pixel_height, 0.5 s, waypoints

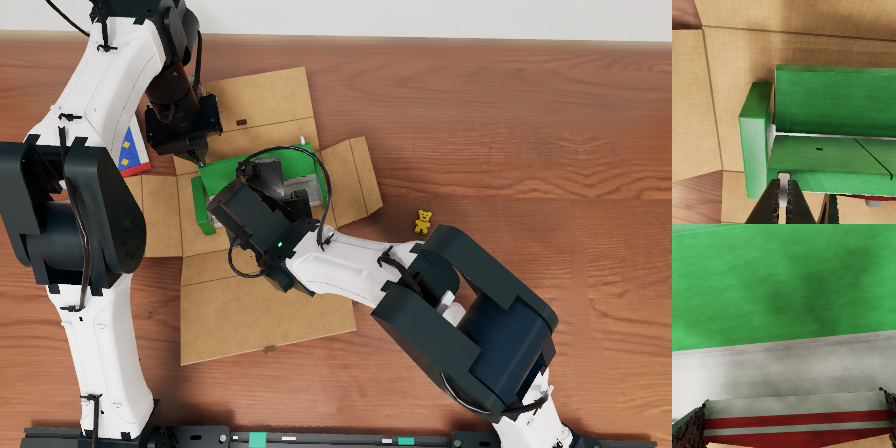R -117 694 327, -20 70 69, 97 4 24, 83. L -215 633 380, 4 99 -12, 97 -1 24, 5. Camera 750, -1 92 39, 100 1 0

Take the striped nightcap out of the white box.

R314194114504441502485 L199158117500502501495
